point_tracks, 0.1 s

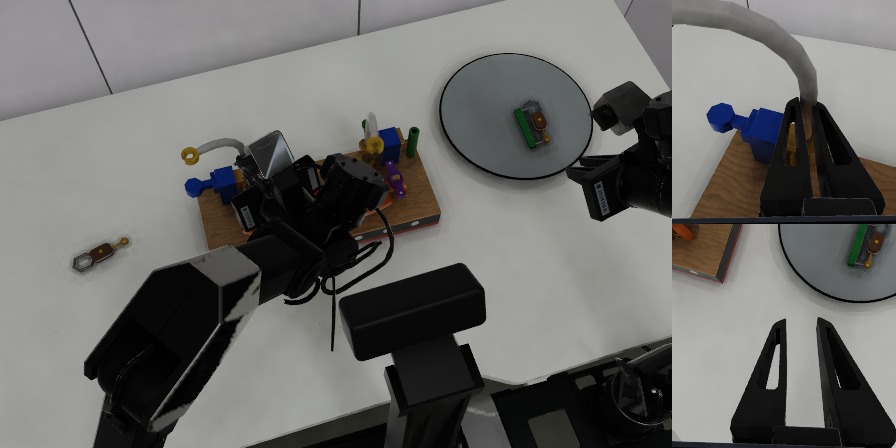R 283 -65 834, -37 -22 90, 85 -46 24, 20. L -110 -79 911, -55 -59 59, 82 -51 25, 10. Camera 902, 0 -45 -89
0: (664.2, 185.4, 0.726)
1: (569.1, 175.5, 0.829)
2: (596.3, 159.9, 0.839)
10: (297.8, 217.5, 0.840)
11: (258.3, 155.4, 0.914)
12: (238.1, 167.0, 0.907)

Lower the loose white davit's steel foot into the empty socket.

0: (664.2, 185.5, 0.726)
1: (568.9, 175.6, 0.829)
2: (596.5, 159.7, 0.839)
10: (298.0, 218.2, 0.845)
11: (255.2, 158.7, 0.918)
12: (241.7, 166.4, 0.913)
